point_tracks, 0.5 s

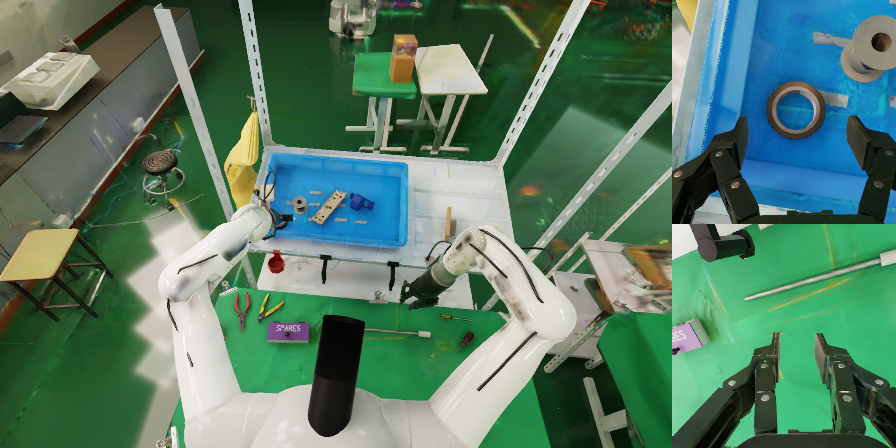R 229 260 1115, -25 53 81, 88 47 -3, 28. L -215 -23 1235, -1 -5 100, 100 -4 1, 77. Camera 1281, 3 -65 -76
0: (423.1, 290.2, 1.018)
1: (399.6, 300.3, 1.116)
2: (412.9, 307.4, 1.115)
10: (270.4, 218.8, 1.115)
11: (289.8, 217.1, 1.235)
12: (262.7, 218.3, 1.234)

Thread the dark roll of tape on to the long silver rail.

0: (423.0, 290.1, 1.018)
1: (399.4, 300.0, 1.116)
2: (412.9, 307.2, 1.115)
10: (271.5, 219.7, 1.128)
11: (290.6, 217.8, 1.249)
12: (263.6, 219.0, 1.247)
